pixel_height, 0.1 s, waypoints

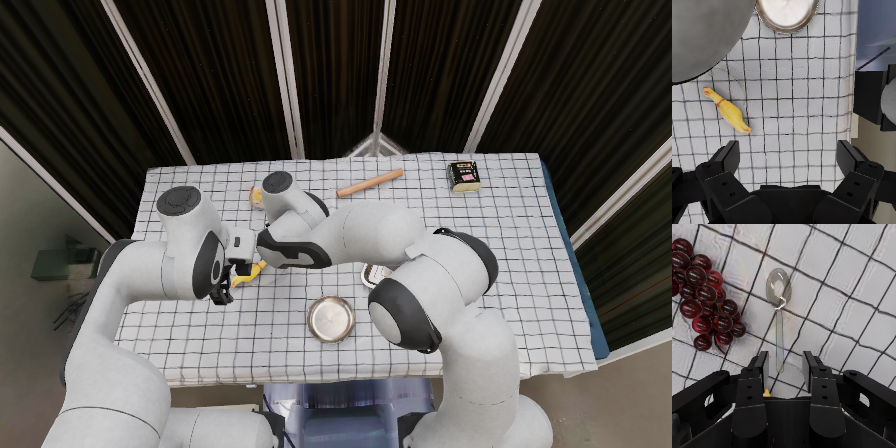R -144 1069 498, -1 100 -2, 42 -2 -91, 31. L -251 865 321, 1 100 -4, -1 -4 -100, 85. Camera 1152, -1 88 47, 100 2 0

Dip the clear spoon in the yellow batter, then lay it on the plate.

R291247066502502499499
